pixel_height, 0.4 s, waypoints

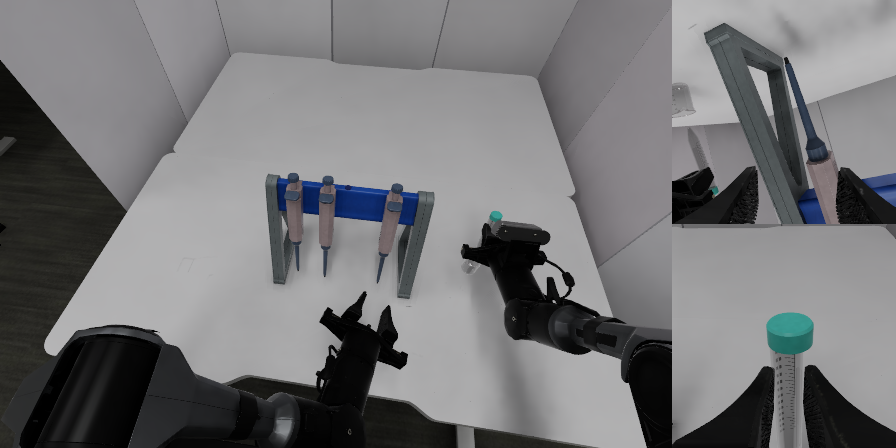R 312 554 377, 9 31 95, 99 2 -10, 16. L 64 554 218, 31 37 88, -86 -28 43, 41. Camera 710, 0 82 58, 100 0 0

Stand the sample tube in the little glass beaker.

R485242118497499499495 L373307156500500500501
